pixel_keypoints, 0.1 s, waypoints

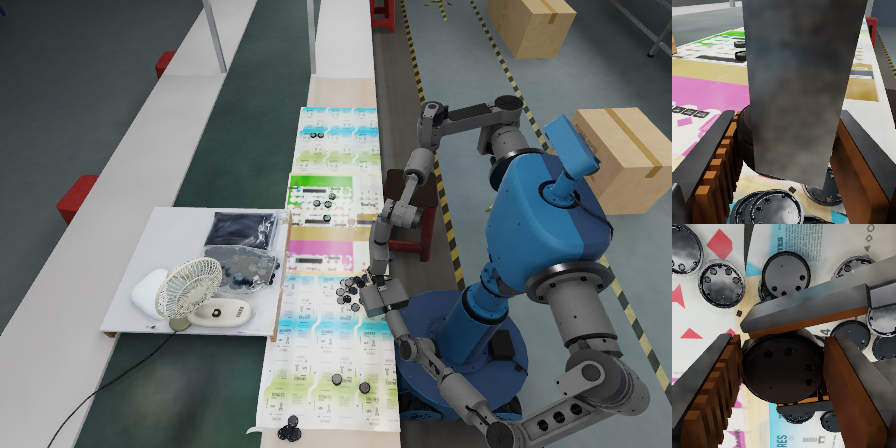R 127 144 1218, -4 63 77, -1 77 -63, 28. L 121 160 1229, -27 -66 70, 96 -22 16, 29. Camera 1124, 0 -63 -78

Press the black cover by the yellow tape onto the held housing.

R542534503537559500538573506 L549614498542568498531573499
